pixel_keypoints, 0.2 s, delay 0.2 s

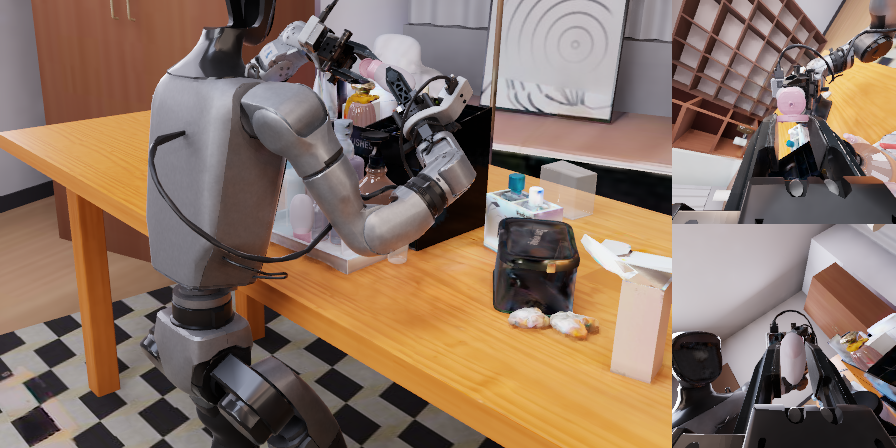R 90 -226 1258, -40 -80 45, 38 30 88, 26. L 54 -246 1299, 67 40 -63, -52 85 -1, 30. Camera 530, 1 -94 -35

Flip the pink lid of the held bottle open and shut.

R593361492556277514568291500 L487244497536297511549260509
